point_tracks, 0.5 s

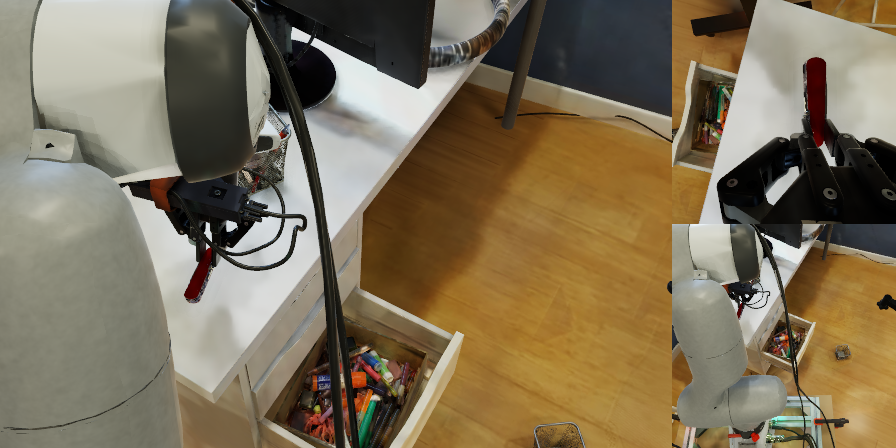R -177 42 1034, -10 80 60, -96 -24 16, 19. Camera 900, 0 -62 -78
0: (208.8, 182.5, 0.963)
1: (221.8, 257.3, 1.031)
2: (196.0, 250.6, 1.037)

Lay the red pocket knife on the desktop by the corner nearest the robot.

0: (207.5, 207.1, 0.976)
1: (213.7, 277.5, 1.046)
2: (200.5, 273.8, 1.049)
